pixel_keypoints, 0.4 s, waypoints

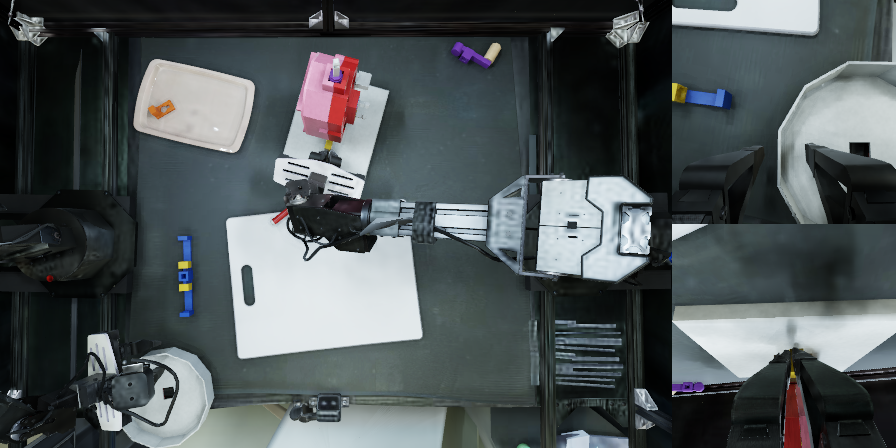R -14 -130 669, 13 -51 85, -96 -26 -1, 0. L -331 245 648, 39 -3 92, 17 99 -4, 36. Camera 701, 1 -3 -100

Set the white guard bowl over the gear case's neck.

R483423500498390501488385501 L257739503326720503320671503
